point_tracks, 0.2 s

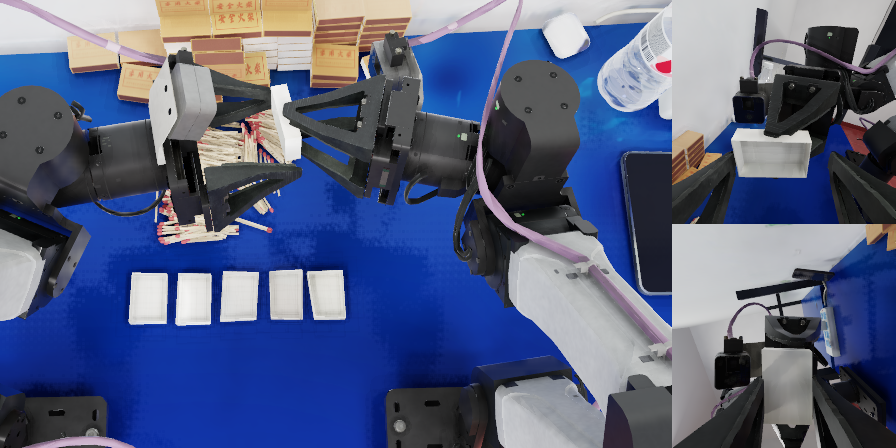R -30 -79 675, -98 -18 2, -6 41 91, 32. L -49 -71 675, 97 -18 15, 22 87 -44, 68. Camera 852, 10 -24 -97
0: (446.2, 152.7, 0.673)
1: (299.9, 108.3, 0.651)
2: (298.5, 141.6, 0.698)
10: (124.3, 159.9, 0.657)
11: (285.9, 182.0, 0.656)
12: (264.8, 91.5, 0.694)

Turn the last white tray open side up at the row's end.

0: (446.2, 152.7, 0.673)
1: (299.8, 110.4, 0.654)
2: (298.6, 139.8, 0.696)
10: (125.1, 155.7, 0.656)
11: (287.5, 173.4, 0.655)
12: (263.9, 83.5, 0.692)
